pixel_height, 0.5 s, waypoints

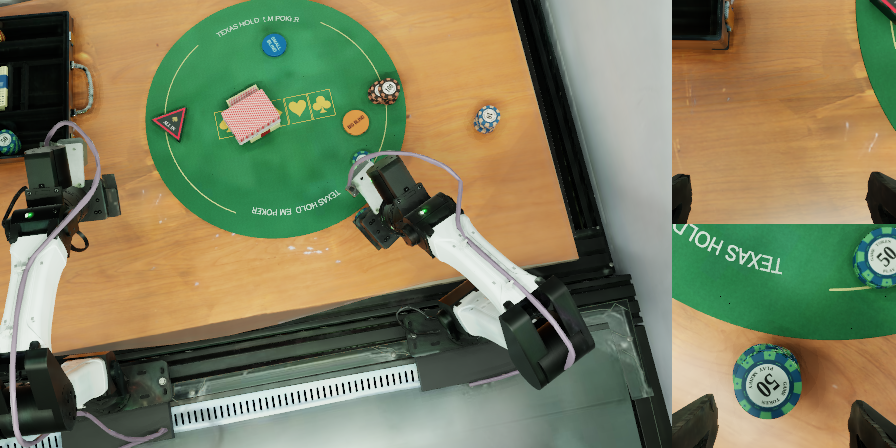R 75 1350 370, -28 92 28, 70 0 71, 59. L -415 1290 389, -6 88 47, 99 0 12, 81. Camera 1417, 0 97 25, 100 0 0

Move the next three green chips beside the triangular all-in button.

R368218037501498501501 L085192127500500500501
